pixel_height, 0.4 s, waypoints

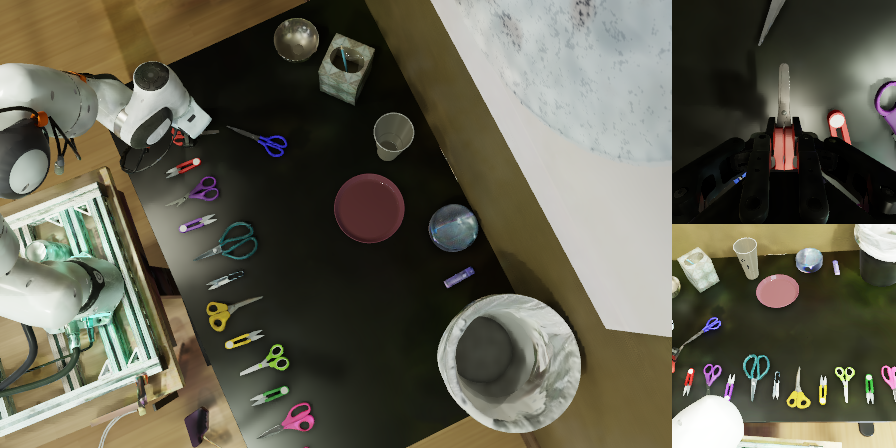R -387 1361 423, -2 100 -3, 9 -3 -100, 21. Camera 1414, -1 99 13, 100 1 0

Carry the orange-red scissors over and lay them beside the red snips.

R173140034503467498479
